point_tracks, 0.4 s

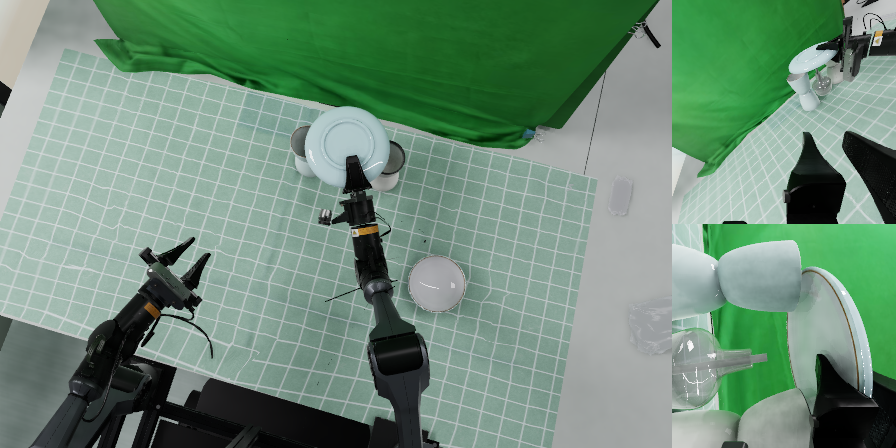R 31 -125 1171, -18 -98 -4, 5 3 -100, 11. L -269 51 1098, 56 -70 45, 61 71 35, 36. Camera 1299, 0 -19 -98
0: (361.7, 220.6, 1.176)
1: (350.6, 163.7, 1.186)
2: (351.8, 162.5, 1.155)
10: (152.7, 297.7, 1.045)
11: (206.5, 260.7, 1.108)
12: (186.4, 240.5, 1.089)

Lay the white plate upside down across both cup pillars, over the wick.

0: (361.6, 221.2, 1.181)
1: (350.7, 164.5, 1.188)
2: (351.5, 163.6, 1.168)
10: (152.7, 297.8, 1.045)
11: (206.6, 260.8, 1.108)
12: (186.3, 240.4, 1.089)
